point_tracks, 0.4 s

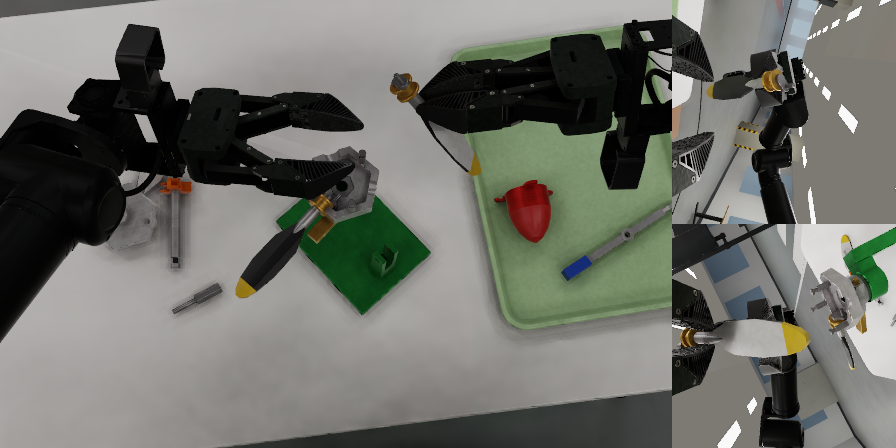R 84 -114 831, -99 10 7, 2 71 -70, 12. L 18 -73 859, 98 10 -18, -18 82 -54, 48. Camera 1082, 0 -29 -96
0: (557.9, 86.4, 0.822)
1: (425.4, 90.6, 0.842)
2: (428.6, 111.7, 0.819)
10: (234.4, 138.0, 0.881)
11: (348.4, 176.4, 0.841)
12: (360.4, 121.1, 0.878)

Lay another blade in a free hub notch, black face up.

0: (531.5, 97.7, 0.824)
1: (400.2, 106.3, 0.832)
2: (402.9, 119.8, 0.818)
10: (234.5, 138.0, 0.881)
11: (348.5, 176.8, 0.841)
12: (360.6, 120.6, 0.878)
